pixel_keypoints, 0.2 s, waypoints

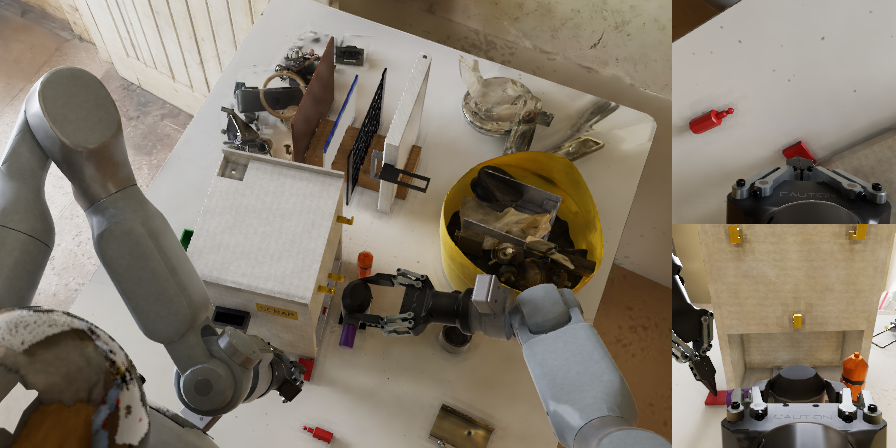R 36 117 1152, -89 -6 45, 29 -85 45, 60. L -53 234 1158, 34 16 93, -65 -67 35, 0. Camera 1156, 0 -46 -89

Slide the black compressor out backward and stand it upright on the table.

R594634493519631504528597488 L436722503462712503470726503
